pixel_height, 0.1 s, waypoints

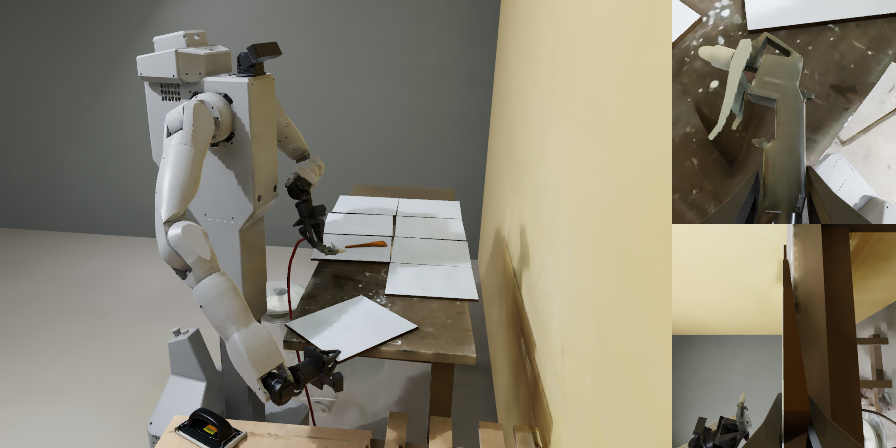R 2 872 1368, 71 0 71, 0 100 0, 10. L -63 748 1856, 32 77 -55, -86 0 -50, 29. Camera 877, 0 34 94, 100 0 0

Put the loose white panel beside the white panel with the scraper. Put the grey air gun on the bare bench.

R336352014500500501490 L317244129500500500471
